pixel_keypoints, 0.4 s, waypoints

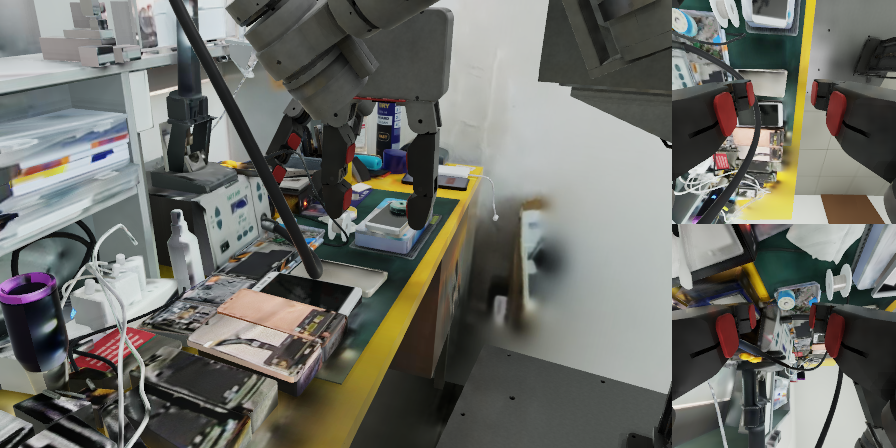R -81 -75 1044, -38 92 -14, 80 24 -55, 103. L 64 -20 822, 1 92 39, 92 15 -37, 106. Camera 438, 0 -92 -39

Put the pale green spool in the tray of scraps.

R483355501435429503485448499 L546363500582489501507472499
